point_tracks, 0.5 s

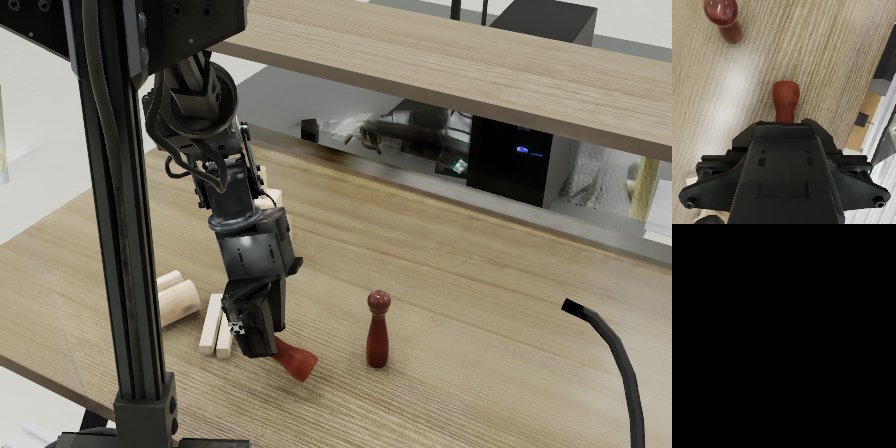R -56 83 688, 21 91 35, -19 39 -90, 27. Camera 502, 0 -83 -56
0: (223.9, 186.9, 0.646)
1: (270.9, 316.7, 0.710)
2: (255.1, 346.8, 0.667)

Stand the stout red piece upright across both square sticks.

0: (257.1, 156.5, 0.653)
1: (252.0, 297.2, 0.707)
2: (250.3, 308.8, 0.689)
